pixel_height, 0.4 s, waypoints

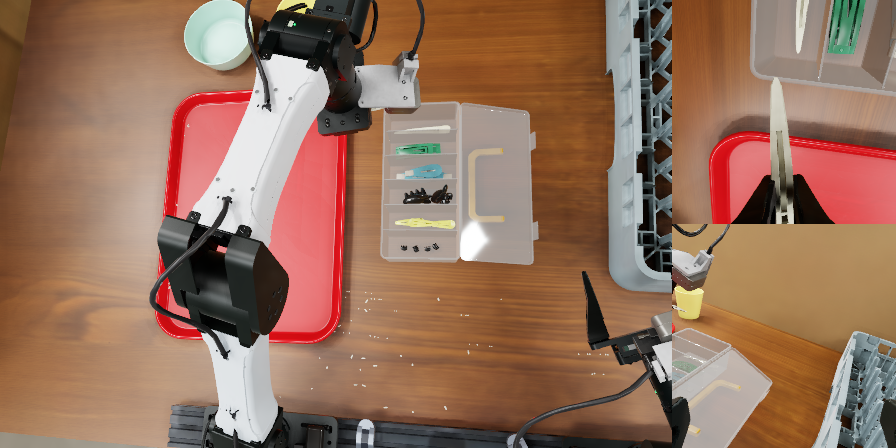R 201 663 77, -29 2 96, 93 -22 29, 94. L -118 750 317, 3 99 12, 7 12 -99, 11. Camera 869, -18 96 20, 98 18 0

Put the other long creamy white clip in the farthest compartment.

R633267206500500500500 L390103111499509499497
